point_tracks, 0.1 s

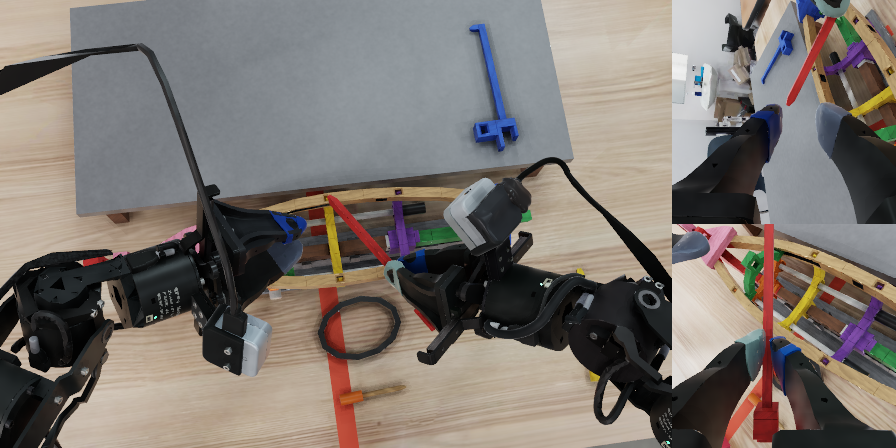R 54 40 687, -76 -18 62, 60 -54 59, 5. L -33 11 660, 84 -29 46, -15 70 70, 22. Camera 824, 0 -26 -97
0: (522.4, 303.3, 0.613)
1: (389.6, 278.3, 0.680)
2: (405.8, 261.7, 0.695)
10: (162.5, 282.2, 0.605)
11: (294.1, 253.4, 0.674)
12: (299.6, 219.2, 0.645)

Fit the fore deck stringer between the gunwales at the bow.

0: (522.4, 303.4, 0.613)
1: (391.5, 276.6, 0.681)
2: (404.2, 263.5, 0.693)
10: (165.4, 267.1, 0.604)
11: (295.7, 247.5, 0.677)
12: (307.4, 218.4, 0.645)
